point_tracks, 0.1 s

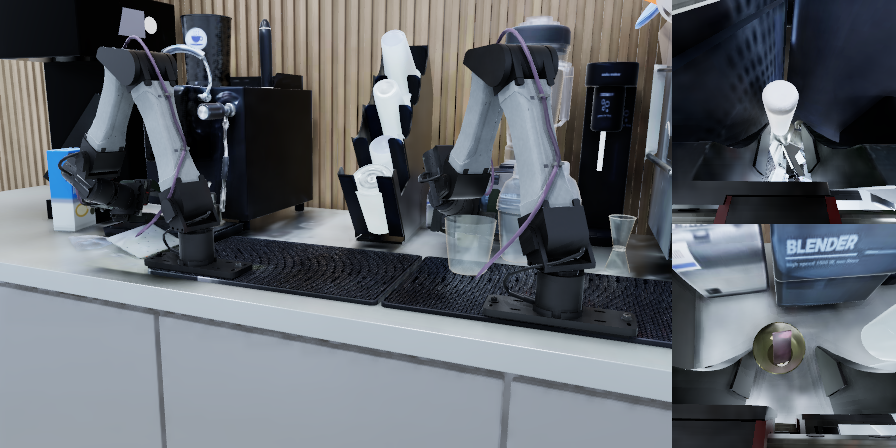R 298 20 1256, 52 20 83, 83 9 -55, 86. L -408 -39 1365, 44 20 87, 11 -98 17, 47. Camera 306, 0 -98 -21
0: (452.5, 221.7, 1.157)
1: (449.3, 230.8, 1.285)
2: (495.8, 235.5, 1.227)
10: (126.2, 195.0, 1.260)
11: (166.9, 193.9, 1.370)
12: (162.4, 221.1, 1.359)

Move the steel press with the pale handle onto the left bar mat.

0: (452.0, 221.0, 1.162)
1: (451.2, 229.9, 1.285)
2: (488.8, 233.6, 1.241)
10: (126.8, 195.6, 1.266)
11: (166.1, 197.2, 1.377)
12: (161.1, 221.3, 1.366)
